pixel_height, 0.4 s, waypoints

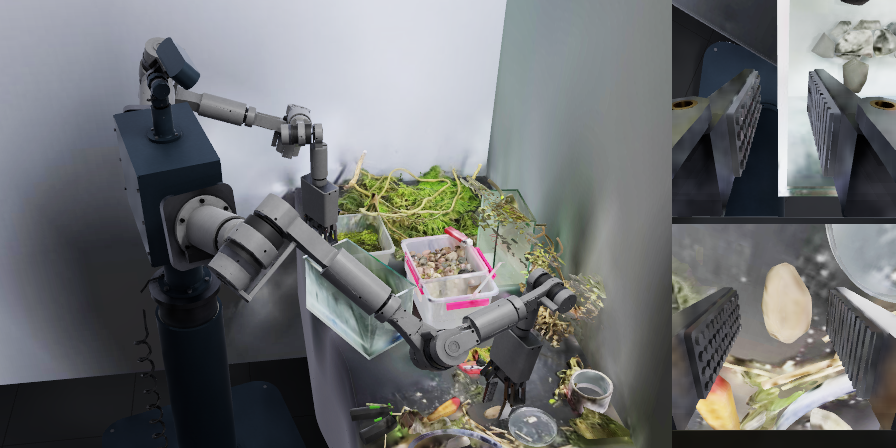R 343 1286 1194, -15 98 -8, 46 0 -89, 44. L -37 1160 1576, 0 100 0, 62 -1 -78, 24. Camera 1315, 0 56 83, 100 0 0

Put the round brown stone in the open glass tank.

R496407023500500500456 L320255147500501501476
